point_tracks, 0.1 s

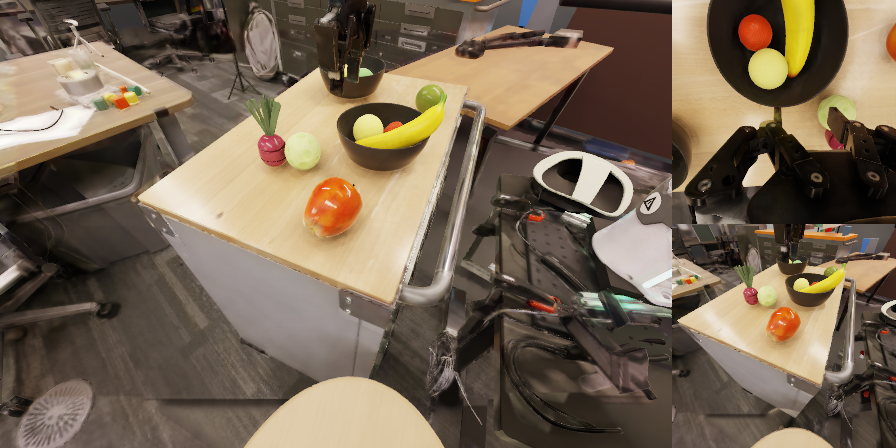R 14 -233 445, -2 66 75, -48 66 -58, 54. Camera 310, -1 -67 -75
0: (348.5, -13.9, 0.354)
1: (354.6, 74.8, 0.466)
2: (333.9, 90.6, 0.424)

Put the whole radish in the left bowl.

0: (290.8, -32.3, 0.329)
1: (306.3, 66.6, 0.440)
2: (294.7, 82.5, 0.397)
